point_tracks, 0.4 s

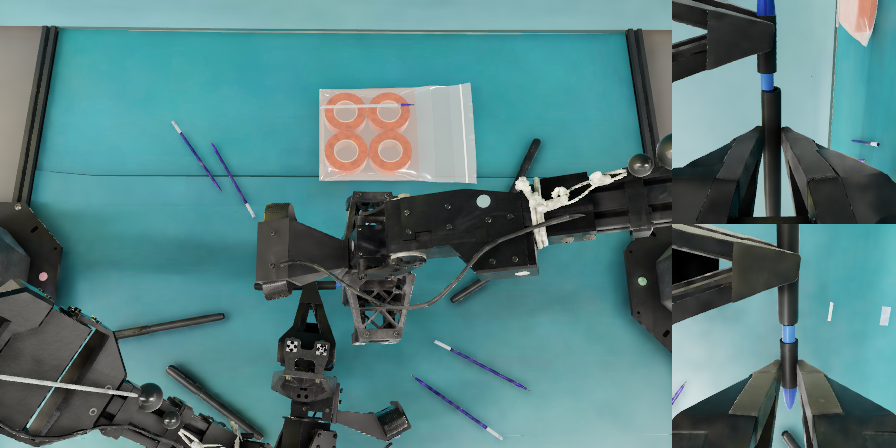R 26 66 701, -16 29 94, -4 -96 29, 6. L -25 79 707, 11 -95 29, -3 29 96, 9. Camera 801, 0 -30 -95
0: (383.6, 256.5, 0.588)
1: (359.9, 293.9, 0.697)
2: (358.8, 270.9, 0.705)
10: (300.9, 401.9, 0.673)
11: (314.0, 295.2, 0.721)
12: (314.0, 290.7, 0.694)

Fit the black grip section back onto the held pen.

0: (373.3, 256.9, 0.589)
1: (351.7, 291.4, 0.699)
2: (350.9, 274.0, 0.705)
10: (300.4, 401.8, 0.673)
11: (313.6, 294.5, 0.717)
12: (313.6, 291.4, 0.698)
